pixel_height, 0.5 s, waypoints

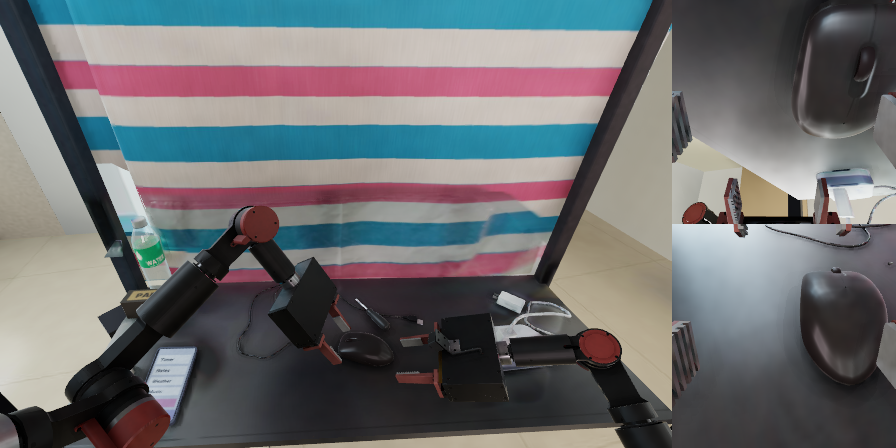R 129 526 373, -88 42 23, 26 1 97, 70. L 5 525 412, 54 83 -15, 26 0 97, 70. Base. Camera 591, 0 53 85, 100 0 0

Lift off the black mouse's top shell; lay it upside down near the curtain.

R406359065499500500500 L339341066500500500500 B524506494
